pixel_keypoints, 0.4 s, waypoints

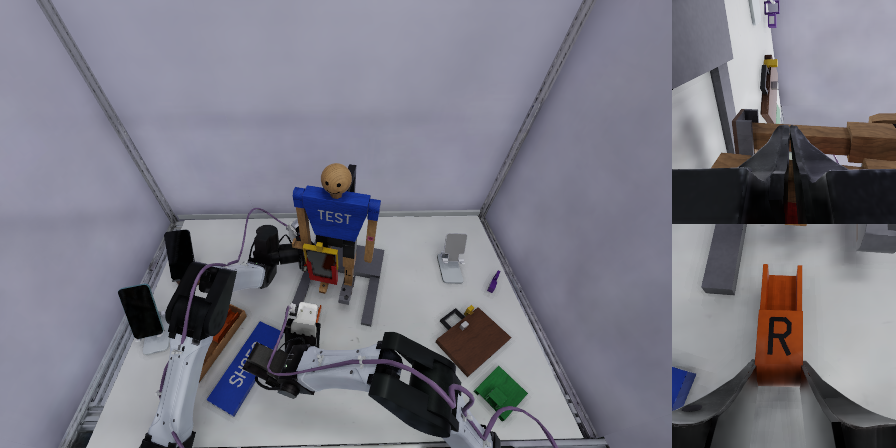R -72 284 815, 16 -38 91, 98 13 -12, 31. L -19 98 914, 96 -12 24, 10 -65 -75, 0. Camera 836, 0 -69 -72

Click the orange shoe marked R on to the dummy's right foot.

R458716512470658503477661506 L453557497494544497493550497
